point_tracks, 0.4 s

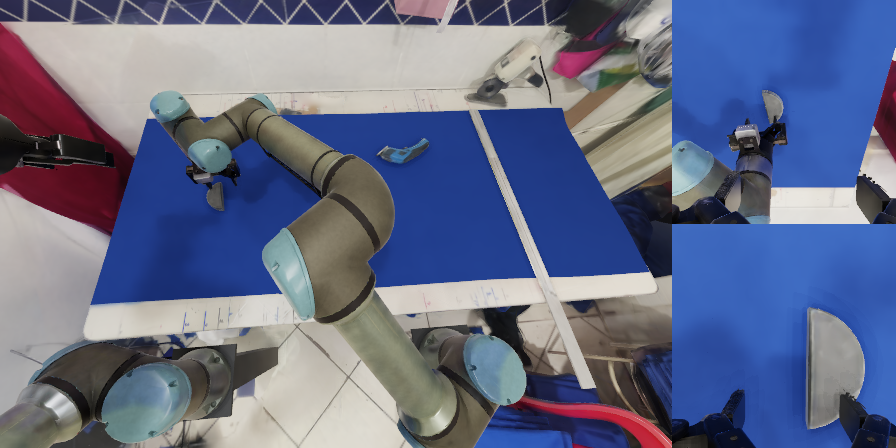R -371 -131 830, -4 41 91, -97 20 -13, 74. L -416 -102 414, -7 -6 100, -100 5 -6, 88. Camera 763, 4 -41 -91
0: (207.6, 161.0, 0.721)
1: (237.6, 181.6, 0.836)
2: (208.2, 186.7, 0.824)
10: (-13.6, 142.4, 0.295)
11: (47.2, 162.7, 0.411)
12: (116.8, 160.7, 0.418)

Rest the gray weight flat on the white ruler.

0: (194.7, 171.3, 0.712)
1: (226.8, 190.9, 0.828)
2: (196.9, 196.4, 0.815)
